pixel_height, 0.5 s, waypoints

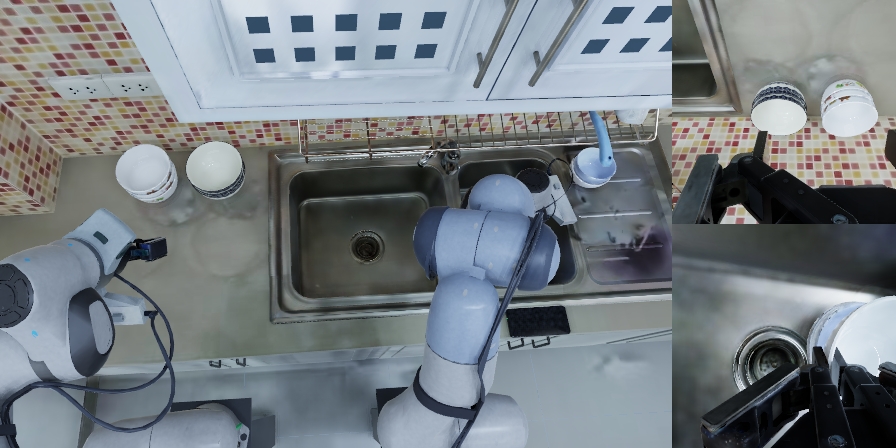R 541 1248 444, 31 95 -3, 19 -9 -98, 8. L -371 815 271, 0 88 48, -100 3 -4, 88. Camera 1210, 0 93 35, 100 0 0

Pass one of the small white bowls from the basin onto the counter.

R517233049505522503492
